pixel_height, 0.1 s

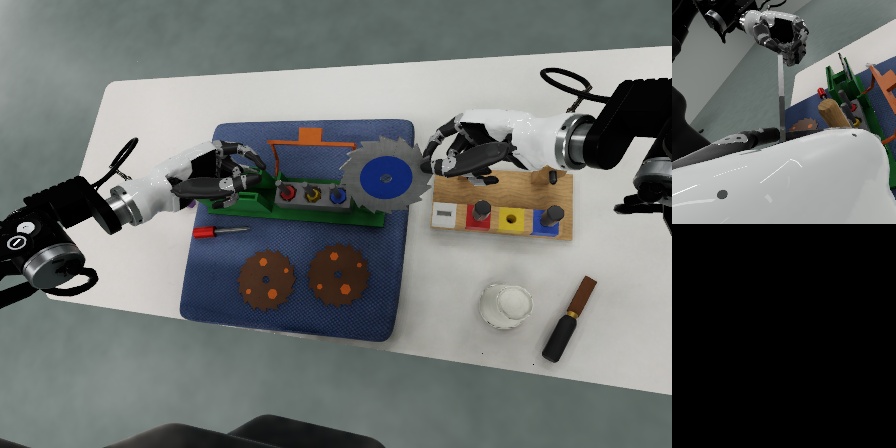R 10 462 192, -98 17 -13, -1 57 82, 3, tips -36 134 216, -32 154 203, -40 120 159, -60 125 150, -80 130 142. L -194 452 197, 100 6 7, -9 51 85, 21, tips 36 127 222, 32 164 207, 41 123 159, 61 128 151, 82 135 145. Camera 745, -20 95 25, 98 20 0

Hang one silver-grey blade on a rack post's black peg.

R433164282502499494497t500500500i500500500 L254171291504503506505t500500500i500499500
